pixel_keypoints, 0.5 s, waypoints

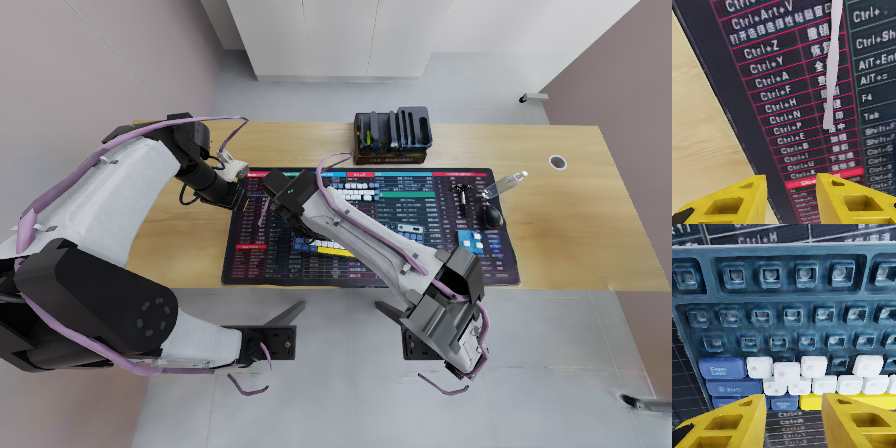R -57 23 534, -1 28 96, 99 11 -2, 29. L -279 -56 520, -1 29 96, 97 24 -6, 26. Camera 587, 1 -27 -96

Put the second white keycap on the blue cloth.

R474498553470515542489518540 L372438500408474499391466500
